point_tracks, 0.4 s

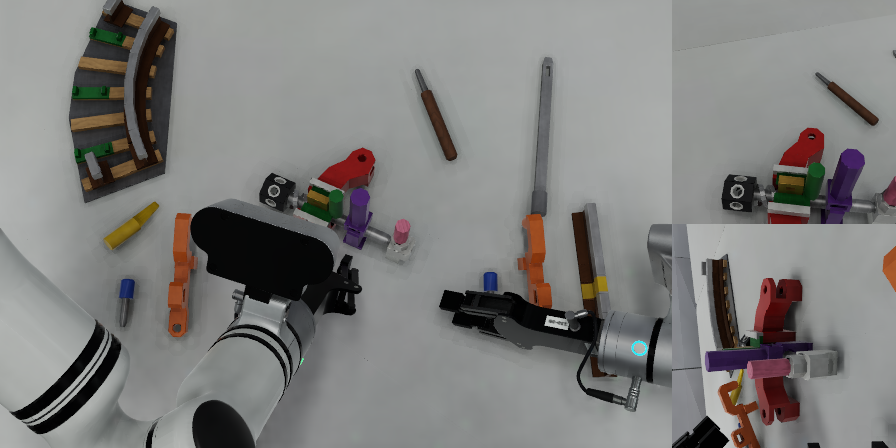R 124 86 760, -85 -13 52, 41 46 79, 35. L -10 36 716, 23 -29 93, 94 30 -14, 29. Camera 790, 0 -35 -93
0: (584.7, 335.6, 0.698)
1: (453.7, 299.7, 0.738)
2: (469.4, 320.8, 0.782)
10: (288.0, 314.0, 0.604)
11: (350.5, 270.6, 0.712)
12: (300.6, 254.4, 0.719)

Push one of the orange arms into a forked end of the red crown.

0: (584.8, 335.5, 0.698)
1: (453.7, 299.6, 0.738)
2: (469.4, 320.8, 0.782)
10: (213.9, 321.6, 0.595)
11: (278.9, 278.9, 0.707)
12: (226.5, 268.3, 0.712)
